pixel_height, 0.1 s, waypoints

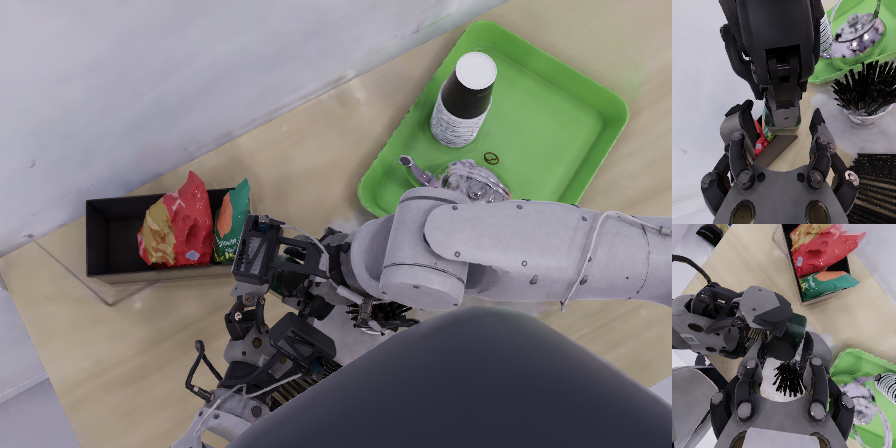R -48 896 159, -56 83 3, 20 11 97, 51. L -58 910 153, 31 26 92, 71 57 -40, 73. Camera 1096, 0 97 25, 100 0 0

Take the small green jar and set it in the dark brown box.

R296280200500501500493 L290283185500500500499
